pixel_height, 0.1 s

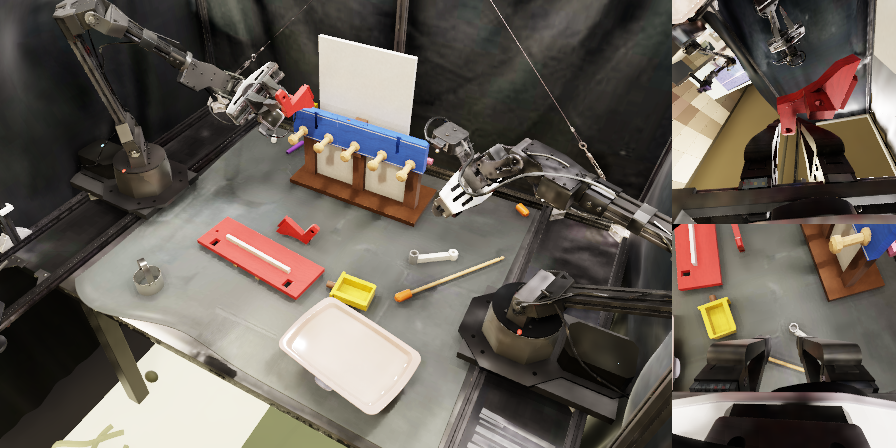R 197 641 745, -39 82 43, 72 -2 70, 24. L -110 537 957, 68 -21 -70, 59 -42 69, 20. Camera 855, 0 68 74, 100 0 0

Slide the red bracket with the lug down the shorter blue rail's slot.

R441207214500500500501 L289093310471486517480
